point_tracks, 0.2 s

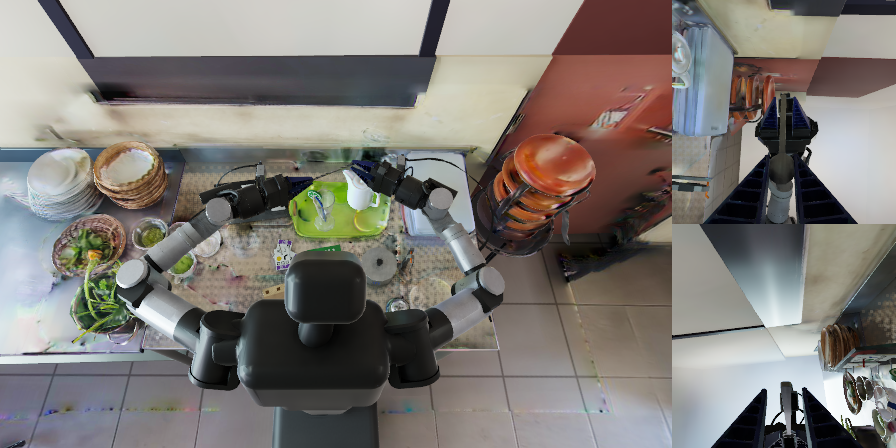R 58 -184 1174, -82 -52 25, -7 53 85, 30. L -81 -130 1133, 87 -39 31, 7 -52 -85, 21. Camera 1309, 2 -47 -88
0: (387.2, 183.9, 1.144)
1: (355.4, 159.7, 1.153)
2: (353.6, 170.2, 1.195)
10: (272.8, 195.5, 1.096)
11: (309.3, 176.6, 1.116)
12: (309.2, 184.9, 1.150)

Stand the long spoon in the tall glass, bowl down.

0: (385.4, 183.2, 1.146)
1: (353.7, 159.4, 1.157)
2: (352.1, 169.1, 1.196)
10: (272.8, 195.5, 1.096)
11: (309.3, 177.8, 1.121)
12: (309.3, 183.8, 1.145)
